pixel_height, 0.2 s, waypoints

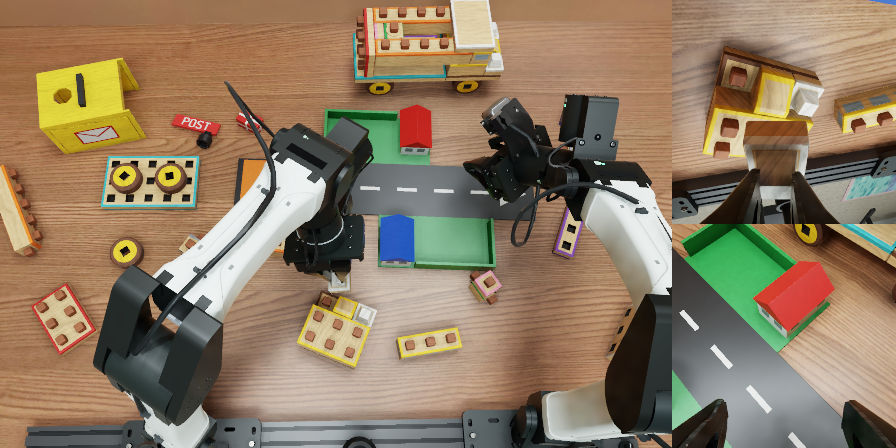R 229 774 391, -49 71 51, 73 1 68, 58. L 4 769 203, 19 93 -30, 98 -19 1, 17. Camera 908, 1 94 34, 100 -1 0

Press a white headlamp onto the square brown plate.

R485148147504499503501 L325278106505527519487
